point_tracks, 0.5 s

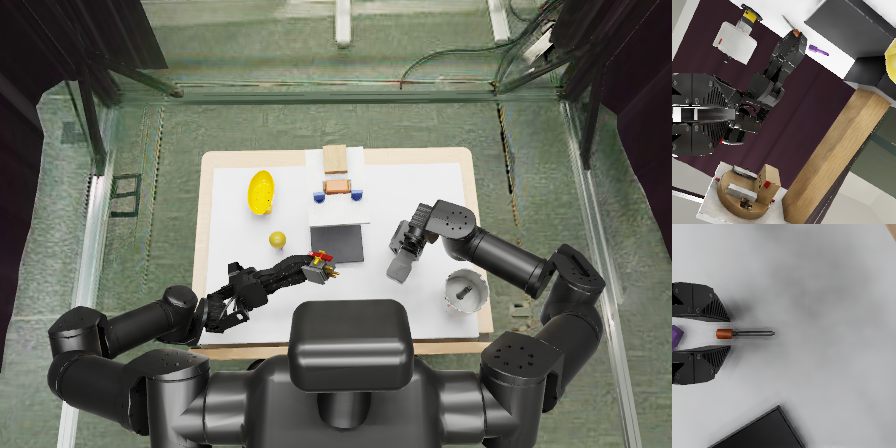R 184 77 1373, 2 29 96, -88 -45 16, 28. L -62 93 1184, 92 -39 -1, -30 -71 -64, 12. Camera 1334, 1 -34 -94
0: (409.4, 240.9, 1.258)
1: (412.2, 256.6, 1.369)
2: (396.1, 248.5, 1.376)
10: (262.1, 283.9, 1.185)
11: (307.1, 259.5, 1.174)
12: (311.8, 268.5, 1.194)

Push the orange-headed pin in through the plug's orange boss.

0: (408.8, 242.0, 1.258)
1: (407.2, 254.8, 1.372)
2: (400.5, 251.5, 1.375)
10: (262.1, 283.9, 1.185)
11: (308.0, 261.2, 1.177)
12: (310.9, 266.9, 1.190)
